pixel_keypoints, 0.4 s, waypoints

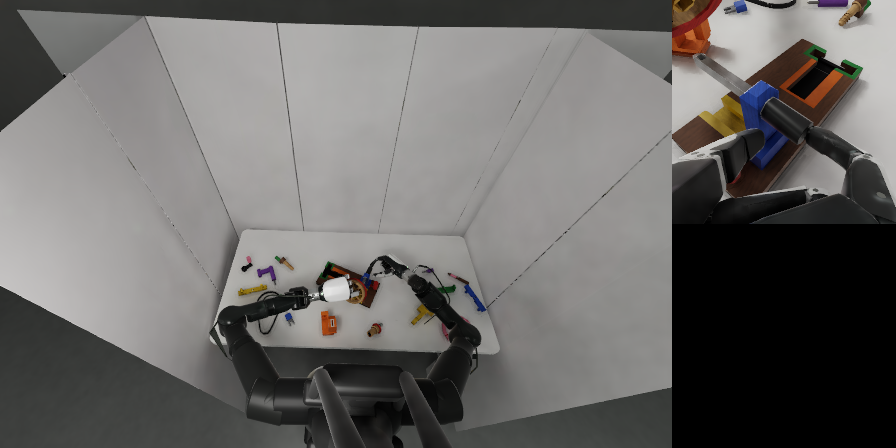R 165 211 1258, -85 44 30, -20 -79 57, 30, tips -8 124 177, -6 176 177, -9 119 109, -35 125 113, -59 129 105. L 65 277 1131, 50 15 85, 86 -16 -48, 21, tips 7 128 179, 7 172 178, 12 121 112, 39 124 115, 64 129 106. Camera 1200, 1 -64 -77

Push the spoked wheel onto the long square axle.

R561554500538575503535565497t500501500i500499500m500500500r500500500 L506631507519613519515610507t500500500i500500500
